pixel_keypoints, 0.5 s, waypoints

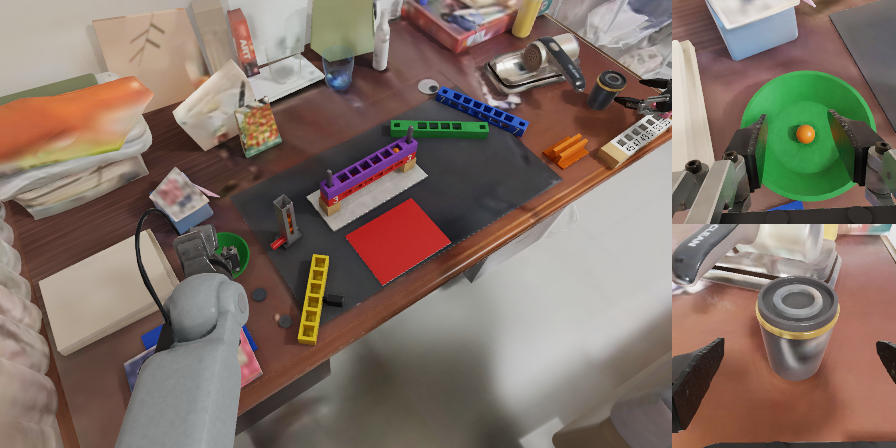R 703 -324 1050, -53 -40 74, 80 -52 30, 99. L -236 57 837, -24 -15 96, 94 -28 19, 41. Camera 814, -1 -52 -86

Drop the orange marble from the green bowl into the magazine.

R844315500773318499804285501 L376594482399563485370572491
